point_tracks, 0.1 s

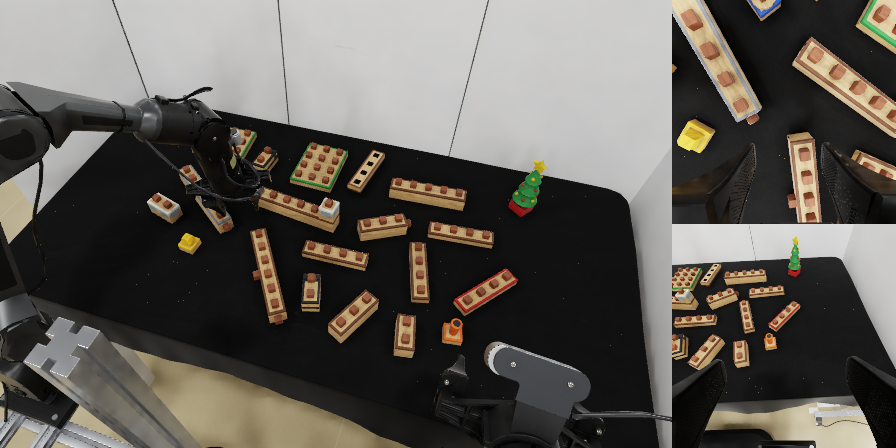R 185 170 489, 27 -25 93, 94 26 -20, 101. L -181 -35 857, 7 50 86, 98 -20 3, 55. Camera 736, 0 -63 -77
0: (522.1, 467.5, 0.377)
1: (453.2, 365.4, 0.501)
2: (568.5, 402.7, 0.477)
10: (220.6, 166.1, 0.753)
11: (259.0, 201.4, 0.858)
12: (219.2, 209.2, 0.855)

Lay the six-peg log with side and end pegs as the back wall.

0: (522.1, 467.4, 0.377)
1: (453.3, 365.3, 0.501)
2: (568.6, 402.7, 0.477)
10: (234.3, 173.6, 0.742)
11: (268.6, 212.8, 0.844)
12: (228.4, 221.2, 0.837)
